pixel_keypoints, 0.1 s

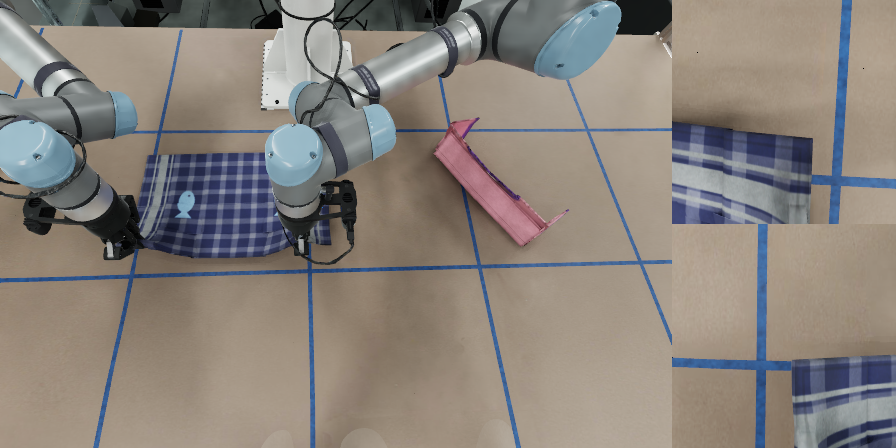R -400 36 735, -6 42 91, -5 -91 42, 12. L -71 29 762, -4 40 91, 7 91 -40, 12. Camera 809, 5 -41 -91

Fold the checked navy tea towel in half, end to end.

R217474311260530344263513339 L454467318458522348457506344
